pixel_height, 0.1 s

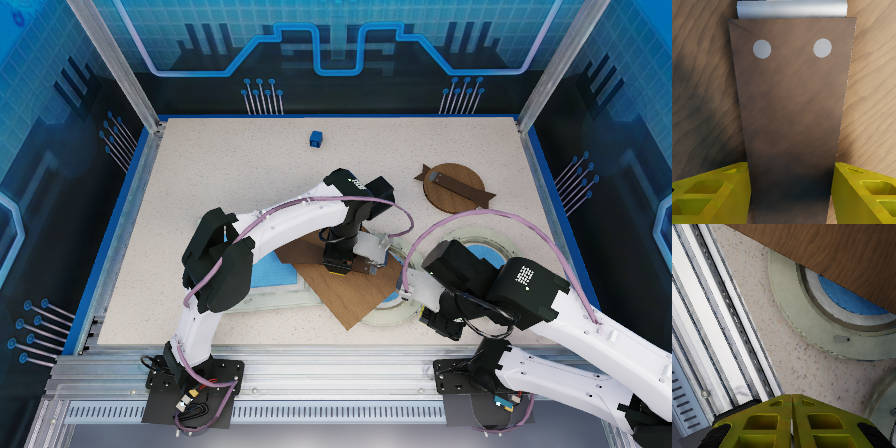R 172 690 199, -31 94 12, 38 0 92, 0. L 10 755 344, -5 100 -5, -21 -5 -98, 40. Camera 844, 0 87 50, 100 0 0

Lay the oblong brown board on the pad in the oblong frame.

R426313154 L325252109504477496460
